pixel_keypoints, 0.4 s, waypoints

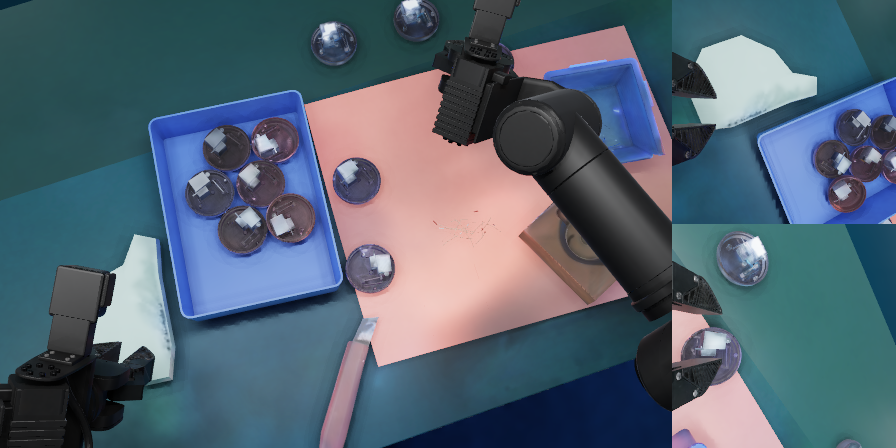R 194 -223 1083, 18 -37 91, 96 28 -8, 42. L -230 147 897, 6 -8 100, 98 18 -5, 25. Camera 1046, 0 -26 -97

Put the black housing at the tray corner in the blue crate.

R641275526637246522651252525 L253743500315705500271693500
